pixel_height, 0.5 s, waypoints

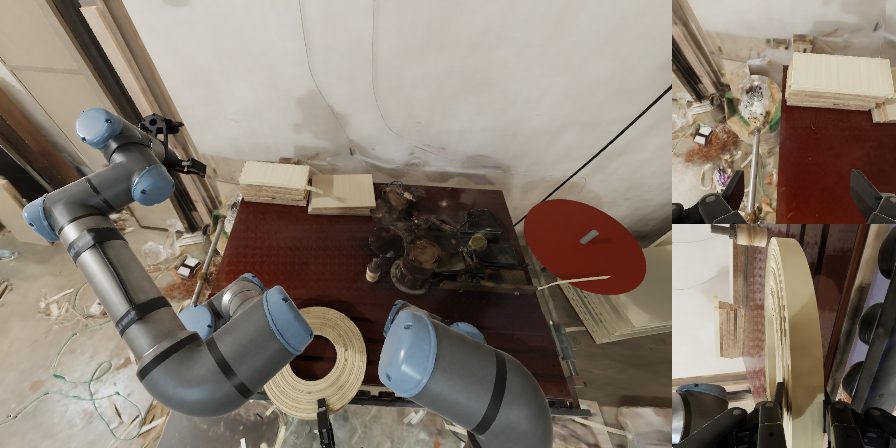R -35 959 38, -18 39 90, 11 92 -38, 29. L -423 622 594, 5 89 46, 100 -3 -4, 88. Camera 1031, 0 83 56, 100 0 0

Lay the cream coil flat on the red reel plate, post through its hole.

R327379182486489500471
